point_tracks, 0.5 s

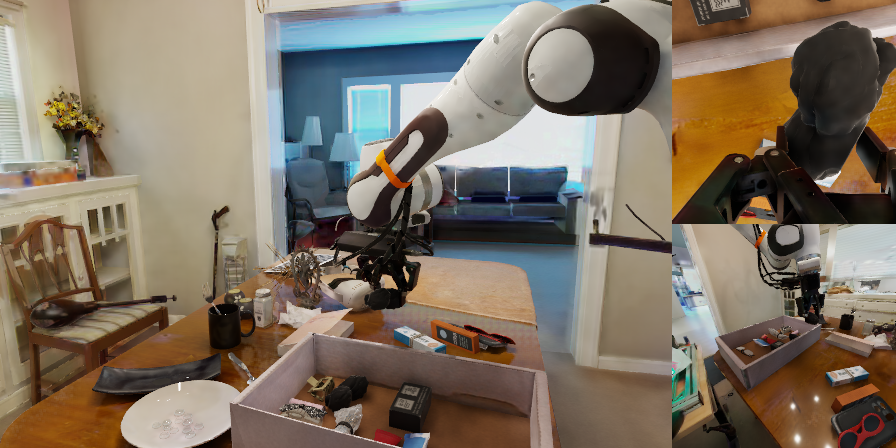R 118 163 990, 9 94 33, -84 -11 53, 54. Camera 539, -1 -98 -19
0: (387.2, 248.0, 0.951)
1: (405.4, 302.1, 0.970)
2: (374.8, 295.4, 1.010)

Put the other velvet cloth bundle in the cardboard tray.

0: (379.0, 260.7, 0.859)
1: (390.0, 316.1, 0.897)
2: (373.9, 313.0, 0.912)
